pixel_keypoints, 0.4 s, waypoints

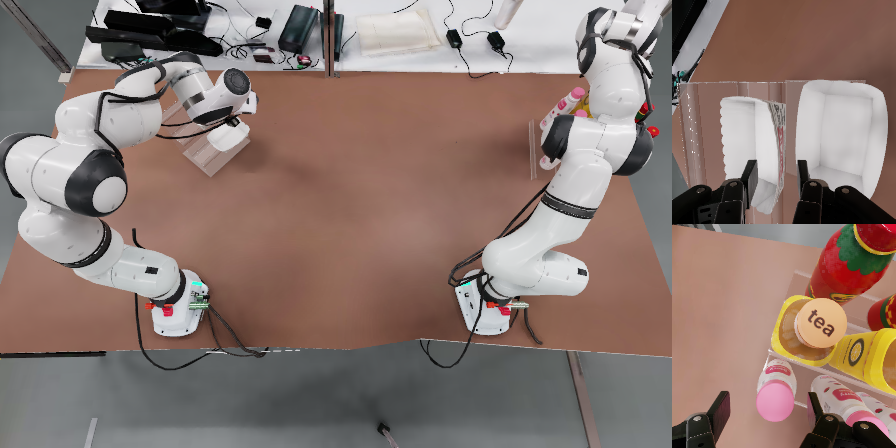R 890 -499 1208, 19 32 93, 18 92 -35, 68. L -410 -379 1186, -44 -5 90, 62 70 35, 34. Camera 1213, 1 -35 -94

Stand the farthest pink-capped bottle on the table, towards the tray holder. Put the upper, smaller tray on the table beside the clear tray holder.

R757269534736293529745318533 L385330544386352540374334541
